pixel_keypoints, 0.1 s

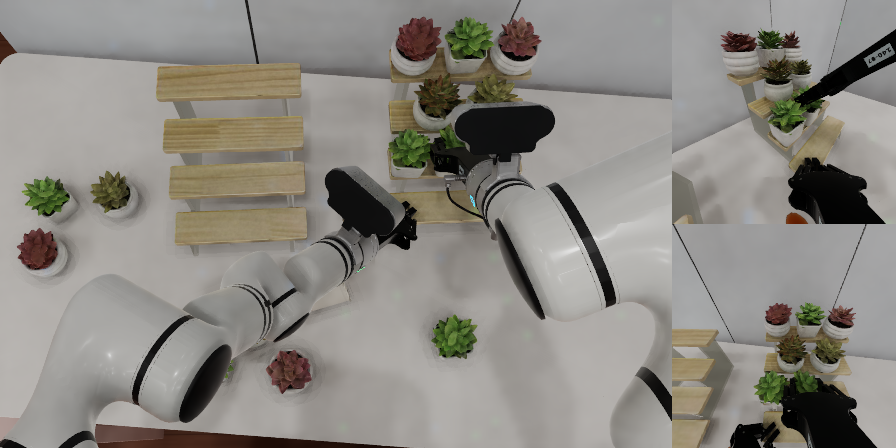R 167 -107 785, -7 -43 90, 100 -7 5, 43. L 104 -19 853, 52 -30 80, 72 66 -22, 7. Camera 850, 2 -34 -94

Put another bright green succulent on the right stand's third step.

R647430500613385501628383499 L529526504575499505559478506
